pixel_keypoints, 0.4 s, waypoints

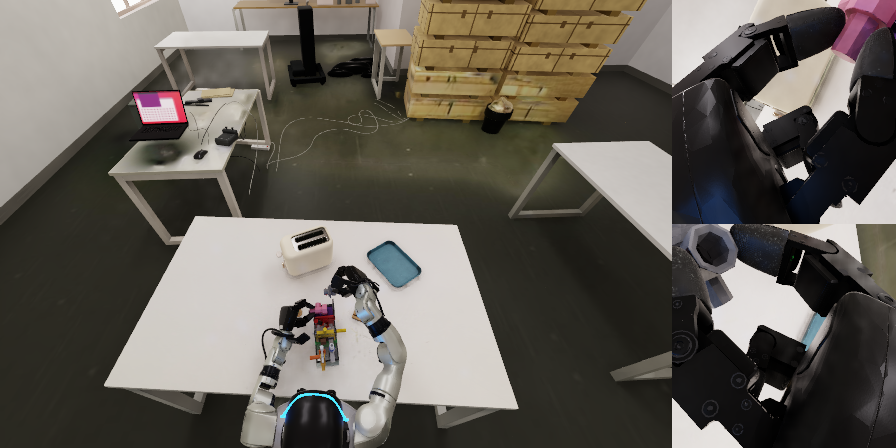R -3 217 939, -69 52 51, -9 -75 65, 23, tips 5 70 130, 3 101 126, -40 44 61. L -92 327 1027, 83 -6 56, 5 100 3, 15, tips -2 -76 129, -1 -95 131, -41 -42 56. Camera 1088, 0 -67 -74

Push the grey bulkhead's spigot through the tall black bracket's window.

R524570495500596505499587489t500500500 L446638498476630497476623497i500500500
